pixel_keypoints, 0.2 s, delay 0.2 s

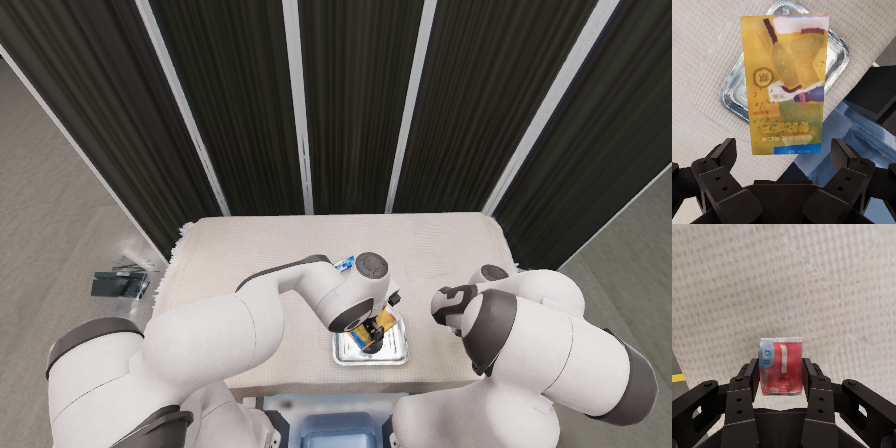R 411 341 1036, 2 66 76, 20 -74 64, 37. L 73 287 885, 0 62 78, 59 63 -50, 85. Camera 1099, 0 -63 -78

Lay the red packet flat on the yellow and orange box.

R623622441612650460612641438 L508622481517673479498625486
